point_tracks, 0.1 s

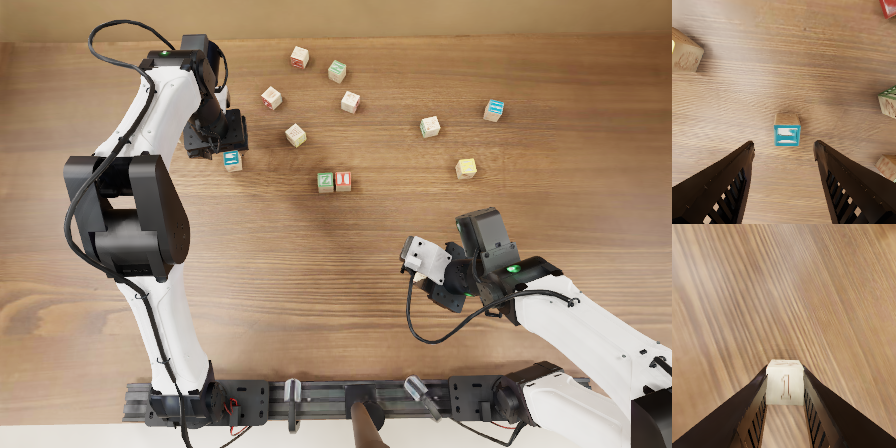R 157 96 760, -42 11 90, 39 -88 29, 30. L -214 -142 814, 1 28 96, 99 -16 4, 57. Camera 786, -1 -31 -95
0: (469.0, 277.5, 0.652)
1: (417.6, 289.5, 0.753)
2: (426.6, 264.6, 0.768)
10: (207.1, 119.4, 0.699)
11: (245.6, 148.1, 0.816)
12: (206.0, 154.4, 0.813)

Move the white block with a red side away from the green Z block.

0: (468.0, 276.3, 0.658)
1: (418.0, 285.9, 0.761)
2: (425.0, 266.1, 0.772)
10: (207.0, 119.5, 0.699)
11: (245.6, 148.0, 0.816)
12: (206.0, 154.3, 0.813)
